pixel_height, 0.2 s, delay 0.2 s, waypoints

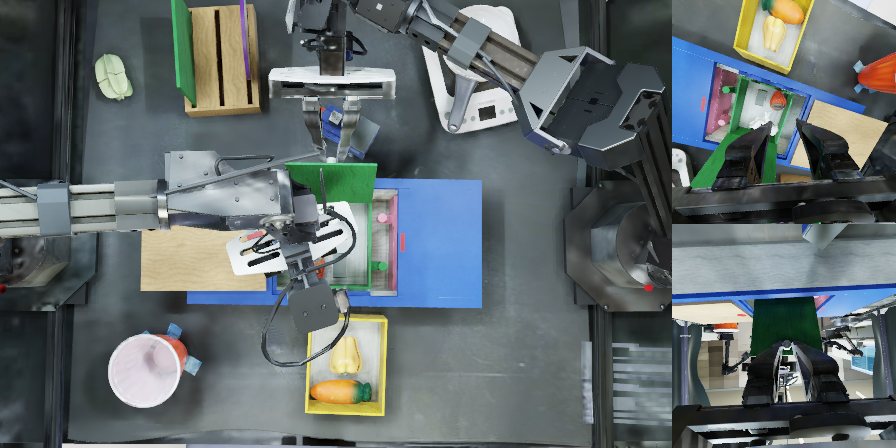R 0 669 125, -1 57 -82, 100 -2 -2, 13. L -43 702 1, 4 96 -27, -94 -5 -34, 34. Camera 848, 1 100 6, 100 -1 0

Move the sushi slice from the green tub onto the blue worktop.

R332157182500501501487 L332270128491536493499
